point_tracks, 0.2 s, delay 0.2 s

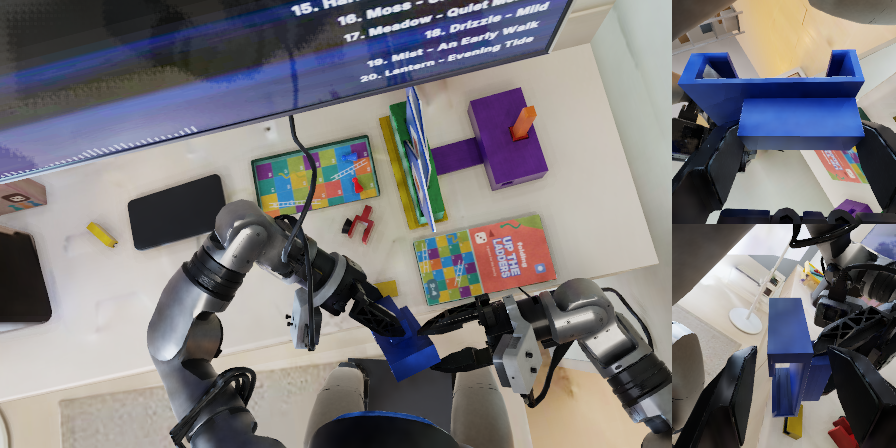R 113 143 700, -93 32 19, -37 -86 -36, 45. L 65 114 744, 78 53 34, -20 -31 93, 69. Camera 850, -12 -18 -98
0: (536.3, 318.2, 0.676)
1: (441.9, 369.7, 0.711)
2: (424.5, 325.4, 0.688)
10: (311.1, 267.3, 0.703)
11: (379.0, 300.9, 0.785)
12: (399.2, 333.4, 0.703)

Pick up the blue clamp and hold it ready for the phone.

0: (531.5, 319.8, 0.678)
1: (432.4, 358.0, 0.705)
2: (426.8, 344.6, 0.698)
10: (311.1, 267.3, 0.704)
11: (383.2, 307.8, 0.767)
12: (394.1, 325.4, 0.722)
